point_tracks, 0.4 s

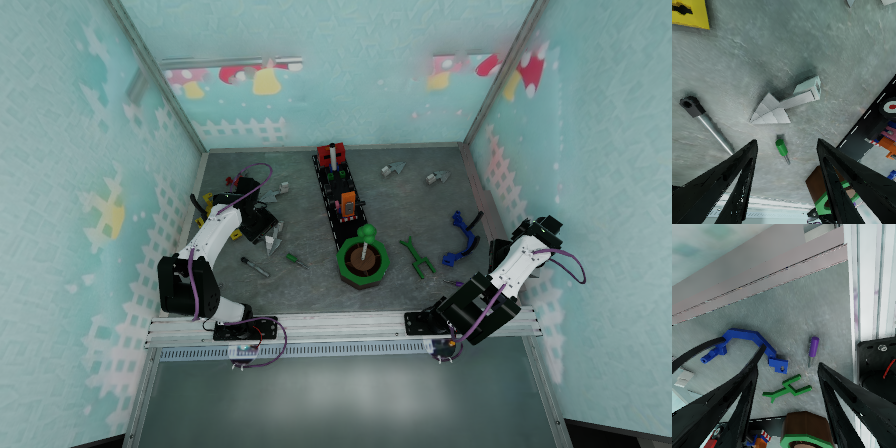R 474 123 860, 7 34 94, -24 92 -32, 61. L -229 26 955, 18 31 93, 71 -70 10, 59. Camera 953, -1 -48 -88
0: (512.6, 255.2, 0.747)
1: (493.3, 252.1, 0.872)
2: (491.4, 277.7, 0.847)
10: (251.6, 220.2, 0.843)
11: (276.5, 223.5, 0.959)
12: (259.2, 240.0, 0.951)

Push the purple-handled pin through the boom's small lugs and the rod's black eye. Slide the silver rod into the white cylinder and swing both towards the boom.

0: (512.5, 267.7, 0.767)
1: (486.3, 266.2, 0.893)
2: (483.9, 290.4, 0.858)
10: (246.0, 234.6, 0.820)
11: (266.7, 237.3, 0.942)
12: (249.8, 256.0, 0.921)
